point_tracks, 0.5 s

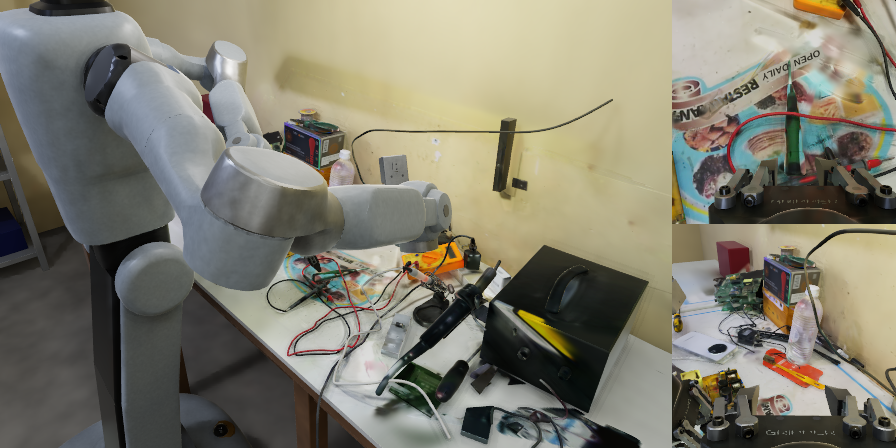R 52 -40 1030, -22 -8 97, 97 -12 21, 60. L -45 90 1131, 41 71 57, 34 46 -82, 35. Camera 684, 0 -87 -49
0: (378.6, 207.2, 0.913)
1: (342.5, 206.5, 1.022)
2: (379.6, 202.3, 1.038)
10: (291.5, 226.1, 1.063)
11: (320.0, 270.2, 1.109)
12: (312.4, 257.4, 1.154)

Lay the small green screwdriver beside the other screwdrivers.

0: (378.4, 207.3, 0.913)
1: (342.3, 206.6, 1.022)
2: (379.6, 202.4, 1.038)
10: (299.9, 237.6, 1.085)
11: (327.5, 280.2, 1.132)
12: (319.3, 267.0, 1.177)
